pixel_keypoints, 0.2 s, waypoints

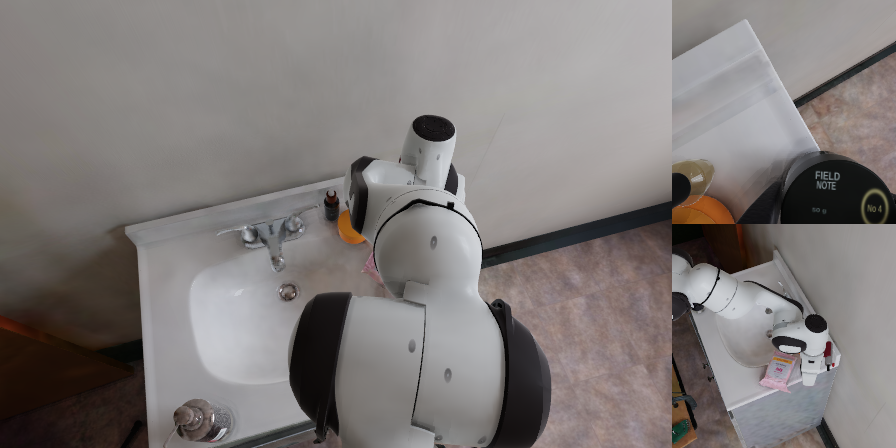R 161 -3 989, 1 46 89, 96 23 -14, 72. Camera 894, -2 -46 -89

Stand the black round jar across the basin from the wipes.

R580441455560481457583489462
